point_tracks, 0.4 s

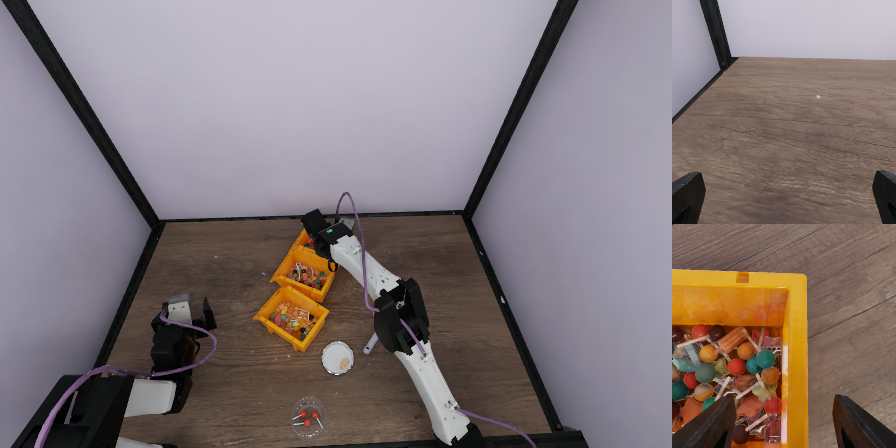R 17 81 989, 23 12 97, 93 27 -26, 51. L -394 217 838, -26 -55 79, 96 -15 22, 87. Camera 873, 1 -66 -75
0: (332.0, 248.2, 0.873)
1: (330.9, 246.7, 0.998)
2: (351.9, 253.3, 0.980)
10: (182.0, 344.2, 0.743)
11: (208.9, 301.6, 0.850)
12: (165.7, 309.9, 0.826)

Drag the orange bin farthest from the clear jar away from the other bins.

0: (332.8, 248.4, 0.891)
1: (332.4, 244.9, 1.016)
2: (353.2, 251.9, 0.998)
10: (181.9, 344.2, 0.743)
11: (208.9, 301.6, 0.850)
12: (165.6, 309.9, 0.826)
